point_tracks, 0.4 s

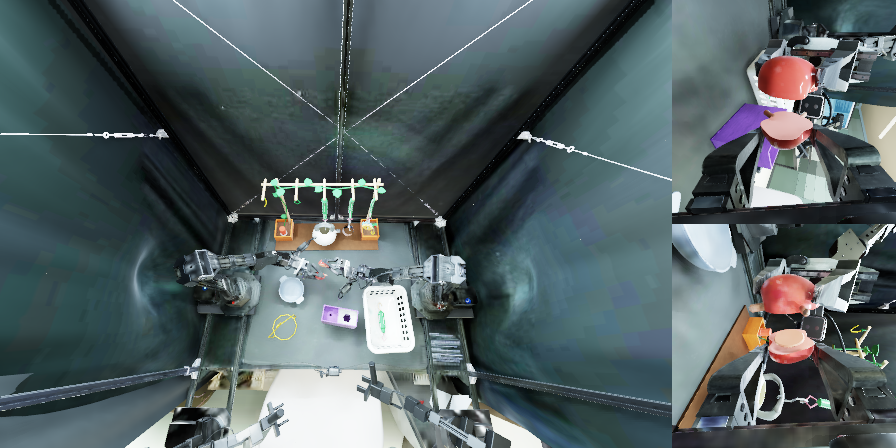R -48 176 1097, -96 -18 24, -13 -47 -87, 47. L -69 232 1071, 91 38 17, 32 -36 -88, 47. Camera 1254, 2 -44 -90
0: (351.3, 269.2, 1.068)
1: (326.6, 265.6, 1.126)
2: (324.1, 260.6, 1.067)
10: (294.6, 267.4, 1.050)
11: (322.3, 275.6, 1.042)
12: (318.4, 278.2, 1.100)

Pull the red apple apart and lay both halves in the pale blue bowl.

0: (352.4, 267.5, 1.072)
1: (327.4, 263.7, 1.124)
2: (325.5, 259.5, 1.075)
10: (293.5, 269.5, 1.045)
11: (321.0, 278.1, 1.041)
12: (317.6, 280.1, 1.091)
